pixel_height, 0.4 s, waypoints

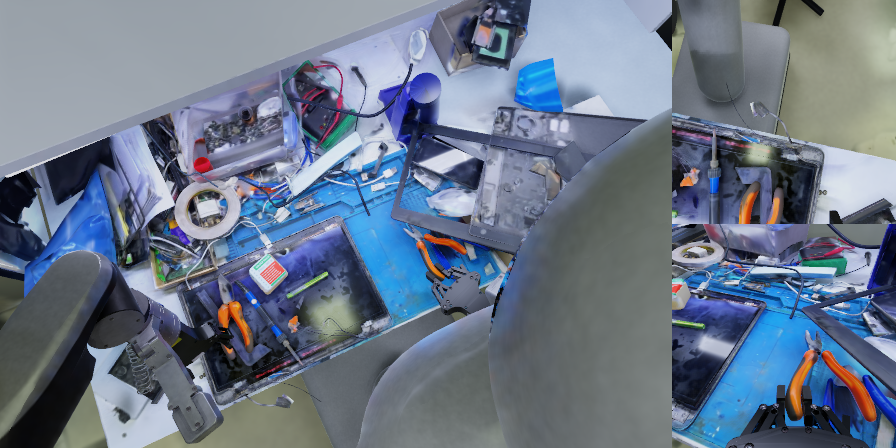R 182 773 134, -63 38 68, 73 1 68, 15. L -206 721 -9, 19 95 -25, -77 -1 -63, 67. Camera 819, 0 96 28, 100 0 0

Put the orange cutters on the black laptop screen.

R436279049500500500485 L207357098500500500501
